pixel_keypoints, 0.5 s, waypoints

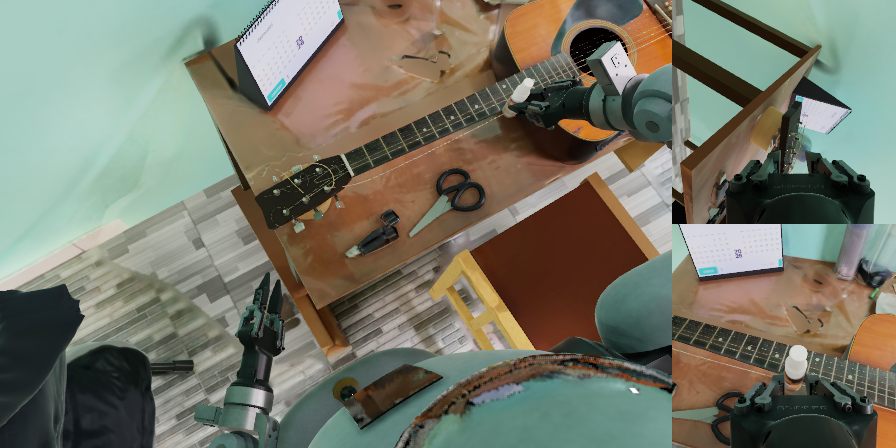R 307 -205 1033, -41 -19 89, 72 -66 19, 24. L -109 99 1033, 13 -88 45, -47 -45 -76, 31. Camera 1111, 0 -29 -96

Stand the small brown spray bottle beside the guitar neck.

R735377537681375537690365532 L423689500427577498445595502
